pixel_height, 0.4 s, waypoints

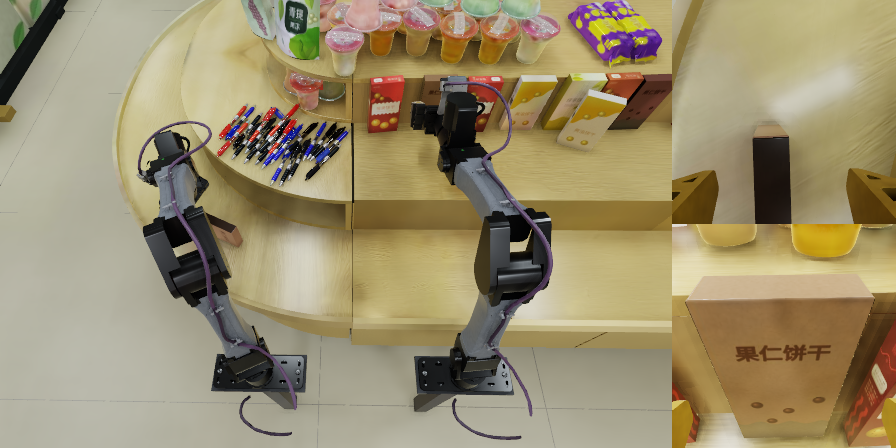R 237 681 725, 3 28 96, 100 -1 -3, 93. L -399 829 558, -34 90 27, 46 -10 88, 61. Camera 944, -2 86 51, 100 2 0

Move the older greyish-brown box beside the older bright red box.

R438089274505500501501 L192213065488500494499
